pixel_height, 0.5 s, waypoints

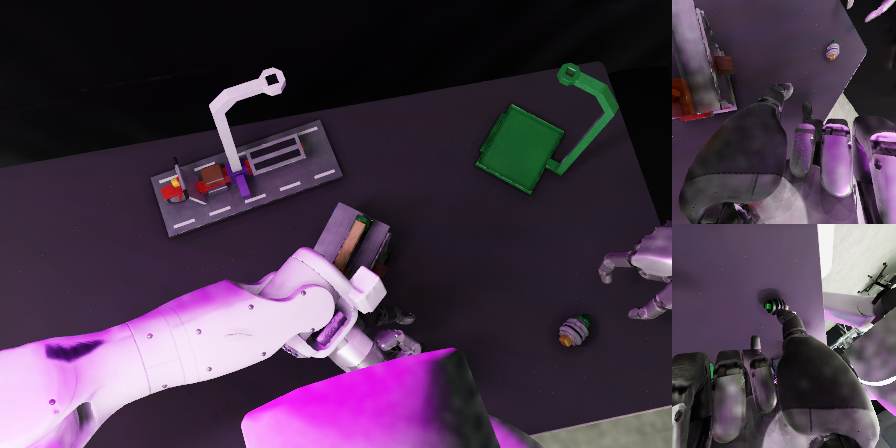R 427 967 192, -17 95 -28, 44 -18 -88, 49, tips -55 -64 202, -51 -123 201, -28 -77 98, -6 -78 91, 12 -85 82. L 109 931 129, 78 50 38, 34 18 -92, 30, tips -47 78 196, -46 115 196, -26 79 99, -6 81 93, 13 87 83. Camera 1059, 0 96 30, 100 0 0

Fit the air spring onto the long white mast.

R593324063540470496503t500500500i500500500 L414333128500500500502t500501500i500500500
